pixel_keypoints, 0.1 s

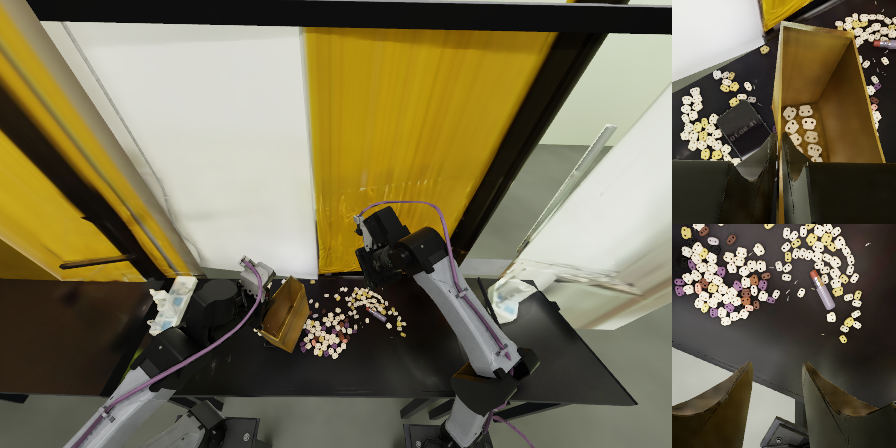R 96 149 667, -25 30 92, 91 -26 33, 34. L -164 194 644, 45 -23 86, 85 40 -33, 3. Camera 881, 1 -69 -72

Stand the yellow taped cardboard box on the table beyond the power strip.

R557577500526591498546578502 L385663498422620512417616506
